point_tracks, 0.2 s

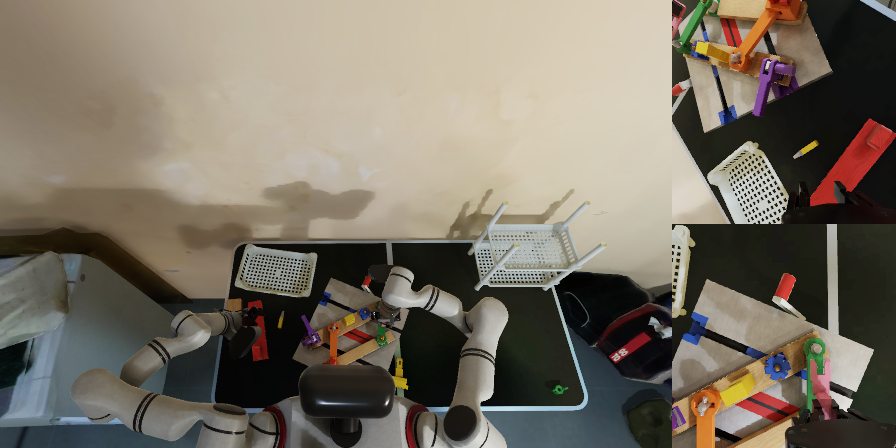R 149 304 1178, 0 50 87, 100 -1 1, 12. L -247 298 1187, 30 17 94, -63 77 6, 34. Camera 1329, 0 -50 -87
0: (388.6, 309.9, 1.074)
1: (378.7, 321.4, 1.178)
2: (388.8, 321.3, 1.179)
10: (236.8, 321.3, 1.075)
11: (252.3, 324.9, 1.189)
12: (262.9, 312.0, 1.186)

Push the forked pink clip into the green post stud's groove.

0: (388.3, 310.8, 1.081)
1: (380.4, 322.1, 1.185)
2: (386.7, 322.0, 1.186)
10: (236.8, 321.2, 1.074)
11: (252.4, 324.9, 1.189)
12: (262.9, 312.0, 1.185)
